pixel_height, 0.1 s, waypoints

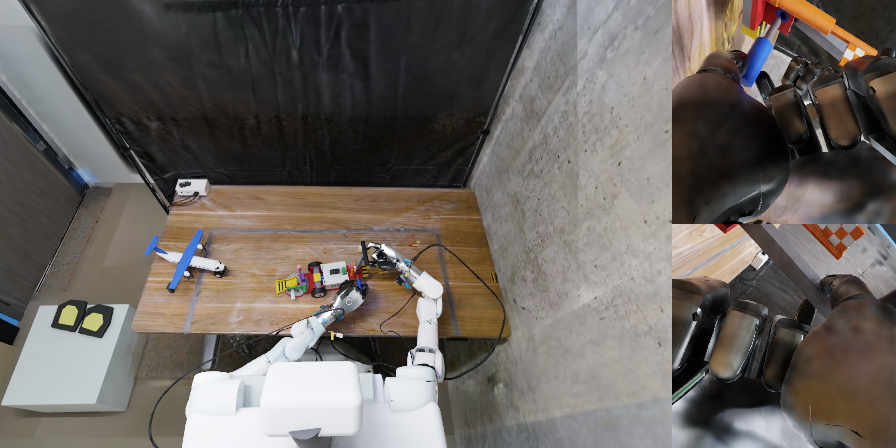R 126 1200 643, -99 9 -14, 14 0 -99, 12, tips -24 -150 235, -24 -170 236, -7 -144 142, 13 -146 138, 32 -150 128. L 118 1294 557, 30 60 74, 56 -74 37, 12, tips -28 158 228, -32 181 230, -12 152 144, 5 158 133, 24 162 123. Camera 1373, 2 83 55, 100 -2 0

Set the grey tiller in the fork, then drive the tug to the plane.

R363258165500499498488i500500500r500500500l500500500 L360289078499499499488t500499500i500500500m500500500
